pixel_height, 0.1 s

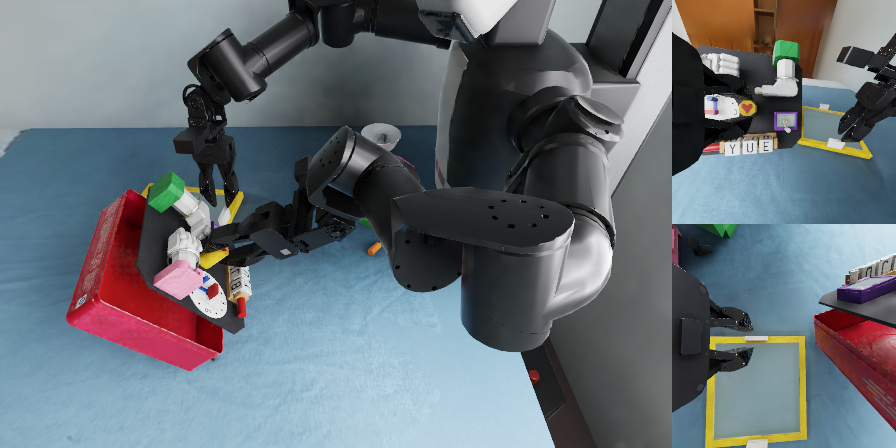R -275 649 765, -3 98 -18, -99 0 14, 27. L -212 540 500, -85 52 12, 53 84 9, 28. Camera 724, 0 68 73, 100 0 0

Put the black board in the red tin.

R221203076500500500501 L211255185500499503472
